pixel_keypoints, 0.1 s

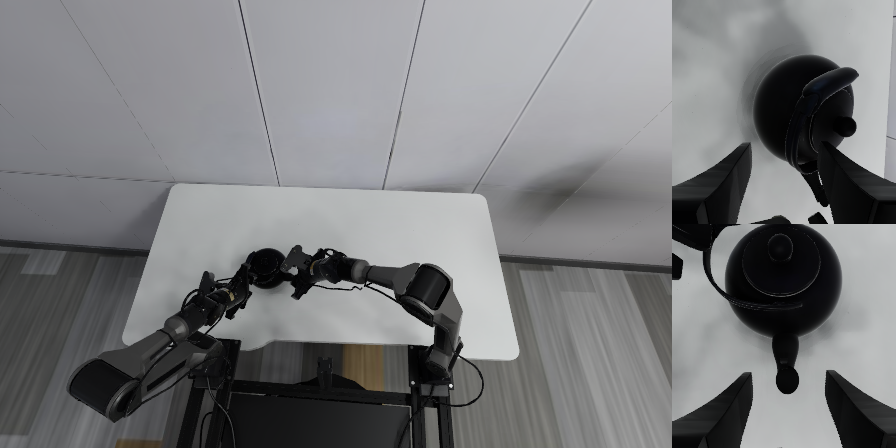R -113 155 1049, -50 22 84, 44 -77 47, 54. L -254 178 1028, 24 -10 96, 34 -92 -18, 51. Camera 1092, 2 -50 -87

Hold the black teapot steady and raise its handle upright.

R479570500454593498468560501 L393607498417574498411602498
